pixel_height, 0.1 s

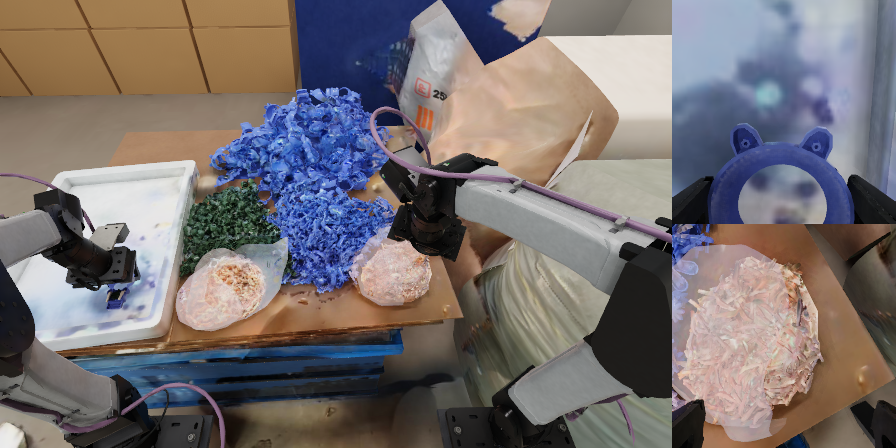R 173 519 416, 18 91 37, 90 0 -44, 74. L -464 609 392, -5 96 27, 99 1 13, 56. Camera 726, 0 75 67, 100 0 0

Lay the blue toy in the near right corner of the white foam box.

R424242206500500500501 L126280093506501500496
